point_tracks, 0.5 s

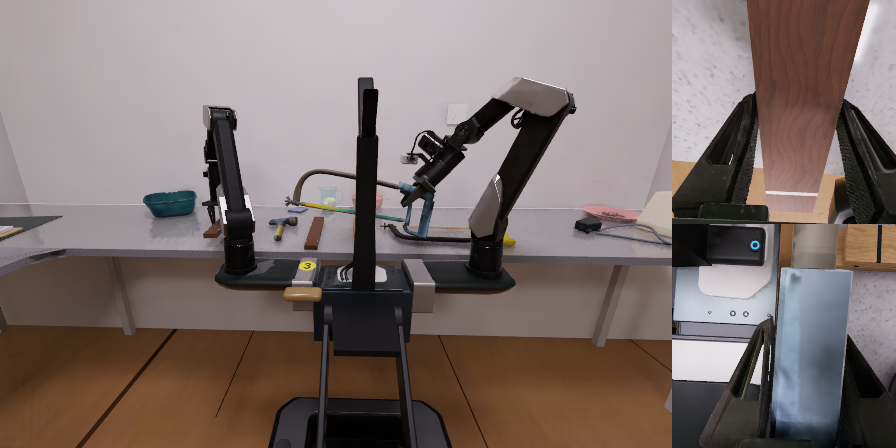R 201 -65 895, -68 70 23, 2 -30 95, 25. L -411 -7 1111, 1 97 23, 100 -2 5, 42. Camera 389, 0 -95 -31
0: (437.0, 170.8, 0.868)
1: (407.3, 203.3, 0.874)
2: (404.3, 199.7, 0.917)
10: (218.0, 188.6, 1.083)
11: (230.0, 221.9, 1.113)
12: (212.5, 222.3, 1.110)

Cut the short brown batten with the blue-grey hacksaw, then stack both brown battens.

0: (437.1, 170.8, 0.868)
1: (406.5, 202.3, 0.886)
2: (405.1, 200.7, 0.905)
10: (238.5, 185.7, 1.062)
11: (243.8, 219.9, 1.090)
12: (238.0, 219.9, 1.089)
